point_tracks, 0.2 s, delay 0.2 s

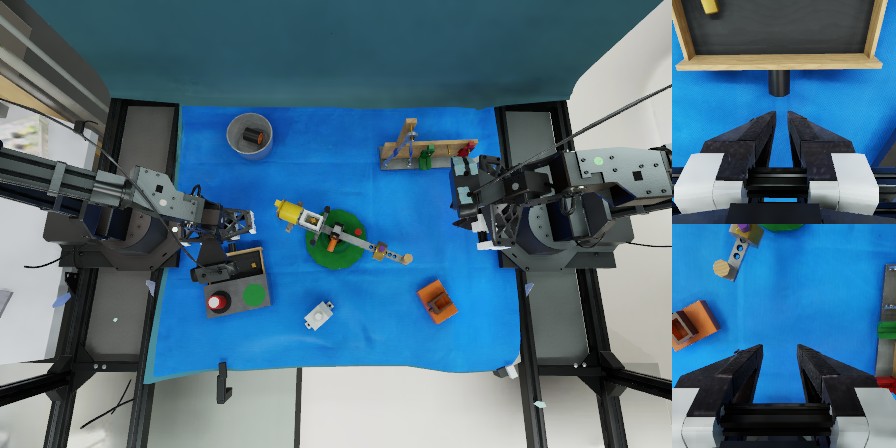R 223 -17 593, -36 23 90, -5 -97 23, 28. L -251 25 750, -2 24 97, -98 18 -6, 9. Camera 772, 2 -23 -97
0: (511.8, 194.8, 0.485)
1: (458.1, 227.6, 0.588)
2: (454.7, 202.6, 0.599)
10: (210.3, 222.3, 0.634)
11: (222.6, 235.9, 0.749)
12: (235.1, 233.6, 0.751)

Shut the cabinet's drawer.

0: (511.8, 194.8, 0.484)
1: (458.2, 227.7, 0.588)
2: (454.7, 202.7, 0.599)
10: (211.2, 226.8, 0.633)
11: (223.2, 239.7, 0.748)
12: (235.7, 237.4, 0.750)
